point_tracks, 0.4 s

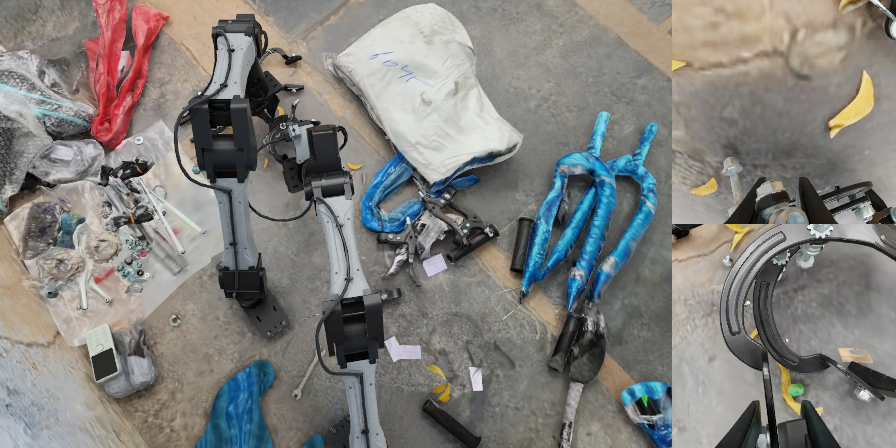R -95 -128 1059, -47 -24 85, 86 -33 39, 20. L -162 -254 1122, 13 42 90, 78 -60 17, 16. Camera 1068, 0 -27 -96
0: (316.9, 174.7, 0.957)
1: (285.0, 168.7, 1.051)
2: (301.1, 163.6, 1.067)
10: (252.1, 80.5, 1.014)
11: (273.1, 111.4, 1.125)
12: (260.7, 120.1, 1.119)

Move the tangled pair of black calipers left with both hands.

0: (316.4, 177.7, 0.974)
1: (289.6, 172.0, 1.073)
2: (297.6, 169.5, 1.081)
10: (251.0, 81.9, 1.017)
11: (269.1, 114.9, 1.126)
12: (262.3, 119.7, 1.122)
